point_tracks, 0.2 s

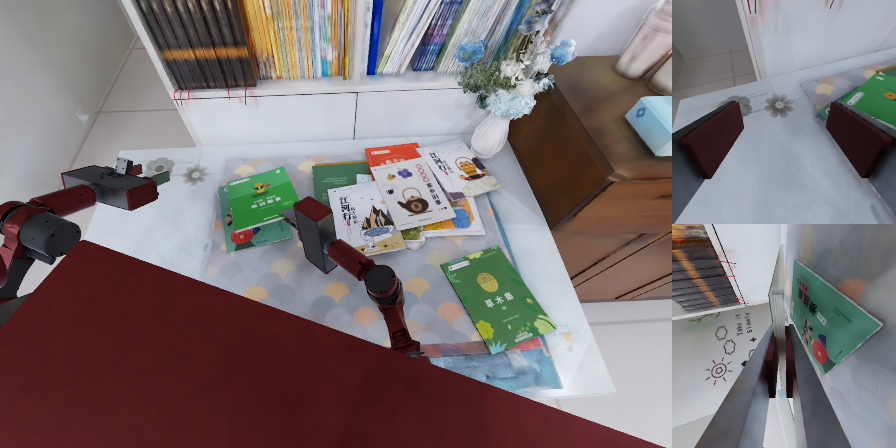R -112 -21 751, -67 -43 60, 10 75 66, 5. L -444 -121 767, 25 -40 88, 96 25 -16, 69. Base. Head 19 57. Camera 725, 0 -54 -84
0: (321.3, 238.7, 0.679)
1: (287.1, 211.1, 0.743)
2: (289.3, 219.3, 0.759)
10: (106.8, 188.4, 0.661)
11: (167.1, 177.7, 0.760)
12: (135.0, 169.5, 0.774)
base: (0.000, 0.000, 0.000)
head: (0.328, 1.000)

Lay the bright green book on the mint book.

0: (307.8, 234.5, 0.688)
1: (275.7, 209.2, 0.755)
2: (277.6, 215.9, 0.768)
10: (106.7, 188.4, 0.660)
11: (167.2, 177.8, 0.760)
12: (134.7, 169.4, 0.774)
